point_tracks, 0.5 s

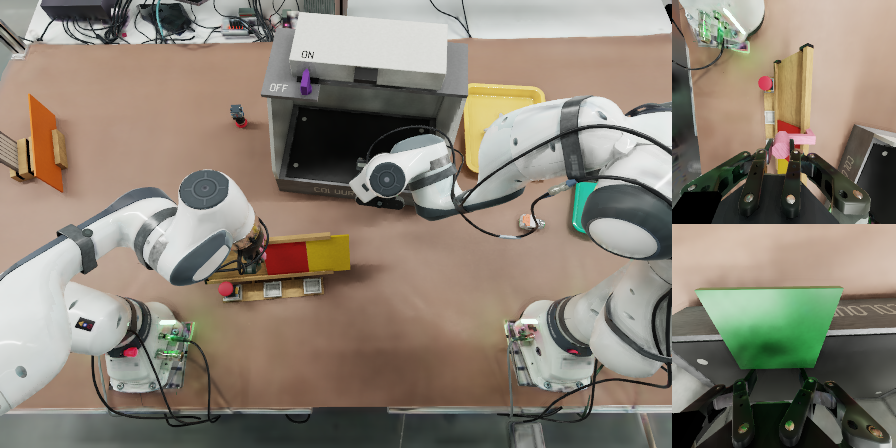R 130 -172 1068, 9 -25 96, -99 -12 6, 66. L -179 67 867, 2 35 94, -8 -93 35, 26. Camera 1042, -1 -35 -94
0: (383.1, 168.4, 0.952)
1: (396.6, 165.6, 1.065)
2: (366.6, 162.3, 1.070)
10: (246.4, 236.1, 0.755)
11: (259.0, 243.2, 0.876)
12: (259.3, 262.3, 0.859)

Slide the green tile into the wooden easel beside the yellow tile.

0: (381.8, 167.4, 0.953)
1: (395.5, 164.7, 1.066)
2: (365.5, 161.4, 1.071)
10: (248.5, 237.5, 0.764)
11: (260.4, 249.7, 0.880)
12: (260.5, 258.1, 0.873)
